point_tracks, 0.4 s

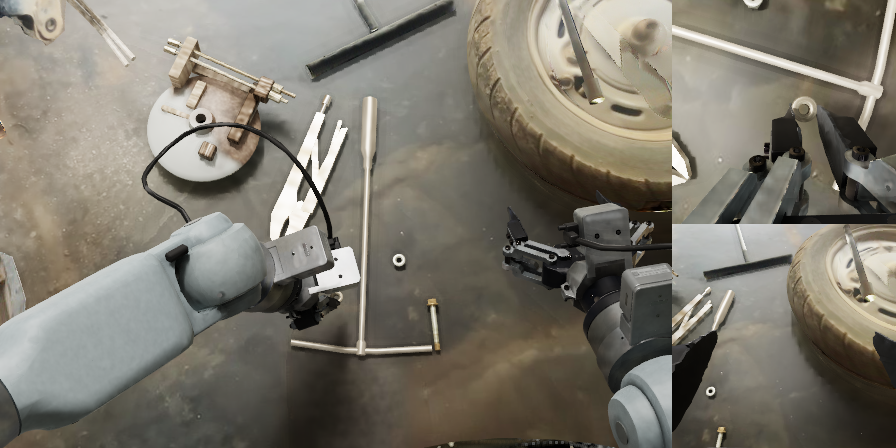R 227 -24 1009, -16 -60 78, 98 -17 8, 92. L -2 91 1203, 38 17 91, 25 93 -28, 14. Camera 1234, 0 -28 -96
0: (596.0, 275.5, 0.916)
1: (500.9, 210.3, 1.005)
2: (604.7, 192.4, 1.014)
10: (293.8, 286.6, 1.094)
11: (337.5, 310.5, 1.198)
12: (330.6, 284.2, 1.208)

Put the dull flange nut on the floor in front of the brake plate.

10: (250.2, 280.3, 1.094)
11: (296.4, 294.6, 1.202)
12: (291.0, 279.9, 1.207)
